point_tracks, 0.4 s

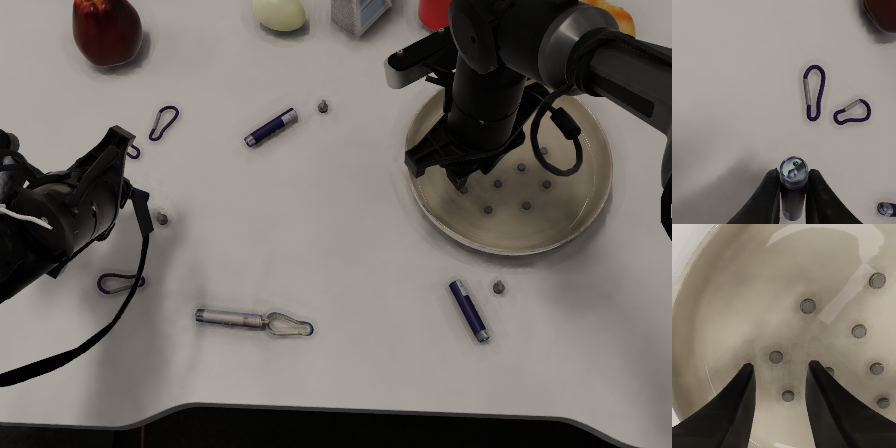R 130 -56 757, 4 44 90, 86 -47 19, 25. L -216 -34 739, 4 -23 97, 51 -83 -21, 11. Camera 715, -2 -41 -91
0: (485.3, 95.6, 0.649)
1: (449.2, 177.8, 0.752)
2: (487.6, 156.7, 0.761)
10: (62.3, 214.8, 0.622)
11: (117.9, 174.2, 0.735)
12: (103.3, 201.8, 0.742)

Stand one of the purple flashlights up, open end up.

0: (485.3, 95.3, 0.649)
1: (449.5, 177.3, 0.752)
2: (487.1, 156.6, 0.761)
10: (48.2, 196.8, 0.626)
11: (111.8, 176.5, 0.743)
12: (108.4, 196.7, 0.746)
